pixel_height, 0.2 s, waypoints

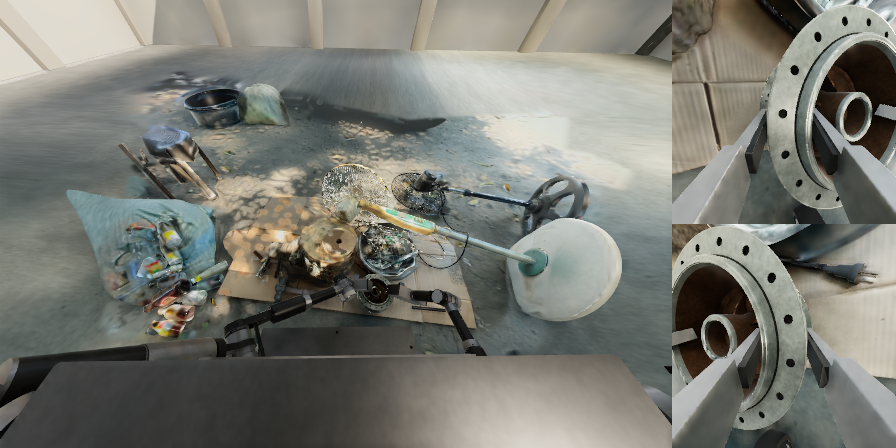R 265 954 308, -35 88 32, 89 42 -18, 31. L 122 949 333, 39 90 19, 92 -36 -15, 31. Base. Camera 1089, 0 78 62, 100 1 0

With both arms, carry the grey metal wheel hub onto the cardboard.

R390294133500500500469 L361289138500500500469 B500500500
